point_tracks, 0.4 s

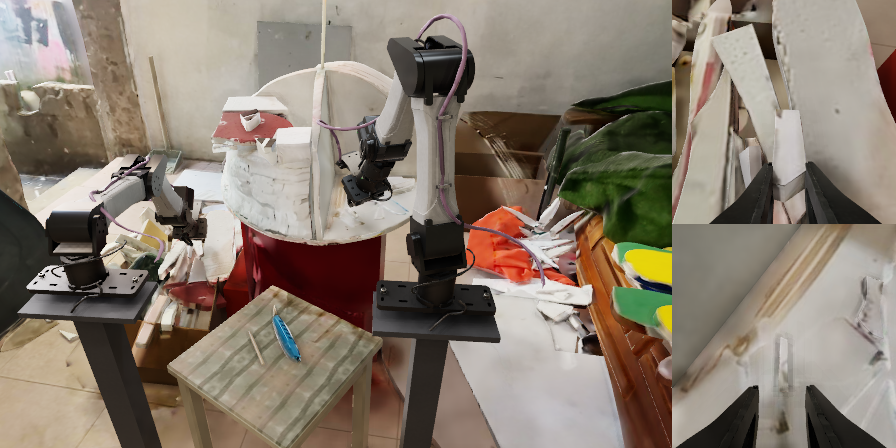R 49 -58 1153, -25 41 88, 86 -33 40, 26. L -457 34 1547, -4 24 97, 100 -2 4, 17. Camera 1158, 0 -85 -52
0: (371.8, 175.7, 1.048)
1: (348.3, 203.2, 1.144)
2: (364.0, 197.5, 1.163)
10: (186.4, 225.7, 1.431)
11: (202.0, 234.3, 1.548)
12: (190.6, 234.5, 1.546)

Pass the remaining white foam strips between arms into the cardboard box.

0: (371.6, 183.8, 1.063)
1: (348.5, 210.9, 1.158)
2: (364.4, 205.2, 1.176)
10: (186.4, 225.7, 1.431)
11: (199.4, 234.3, 1.548)
12: (193.2, 234.4, 1.547)
